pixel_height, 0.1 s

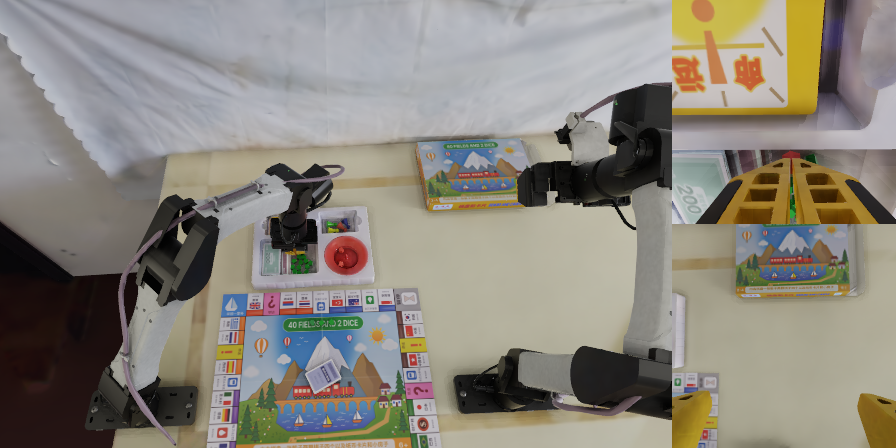R 369 554 399, -2 88 47, 100 1 4, 94. L -92 853 442, -4 100 -3, 100 4 5, 0. Camera 874, 0 86 51, 100 0 0

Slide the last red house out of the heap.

R557190320500500500500 L297246018506500500500
